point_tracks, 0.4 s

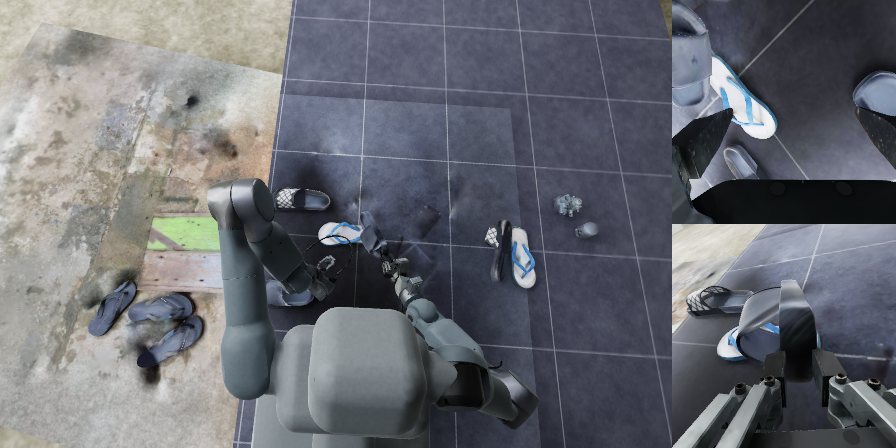R 189 114 1416, -33 -63 70, 94 -14 32, 21. L -38 179 1328, 27 8 96, -63 77 11, 101. Camera 1541, 1 -30 -95
0: (397.7, 275.3, 1.332)
1: (379.3, 253.8, 1.410)
2: (388.6, 252.1, 1.423)
10: (315.1, 274.2, 1.213)
11: (315.3, 284.6, 1.335)
12: (336.0, 260.0, 1.321)

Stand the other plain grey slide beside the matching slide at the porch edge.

0: (401.8, 297.8, 1.280)
1: (382.1, 272.6, 1.344)
2: (385.6, 272.4, 1.357)
10: (329.5, 252.6, 1.227)
11: (335.0, 261.3, 1.353)
12: (360.0, 245.2, 1.303)
